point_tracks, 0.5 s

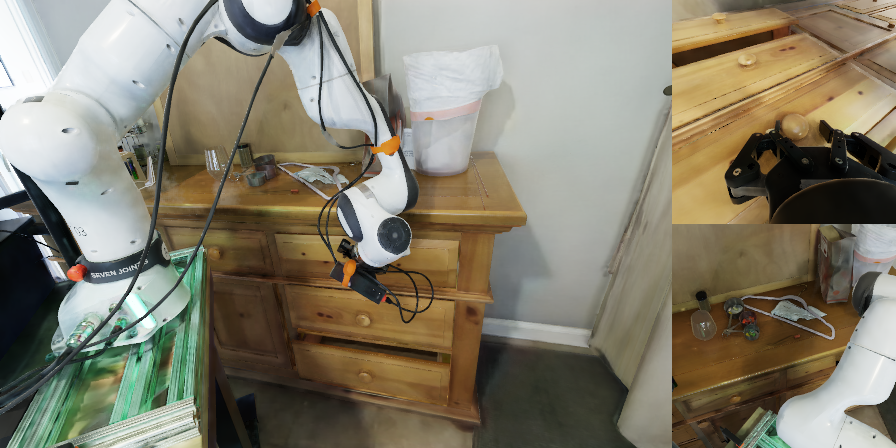R 60 108 941, -15 25 96, -86 -50 -1, 70. Camera 349, -10 -88 -46
0: (366.9, 254.8, 0.826)
1: (370.3, 269.2, 0.941)
2: (343.3, 253.5, 0.940)

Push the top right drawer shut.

0: (366.9, 266.0, 0.803)
1: (371.0, 278.6, 0.918)
2: (343.1, 262.7, 0.918)
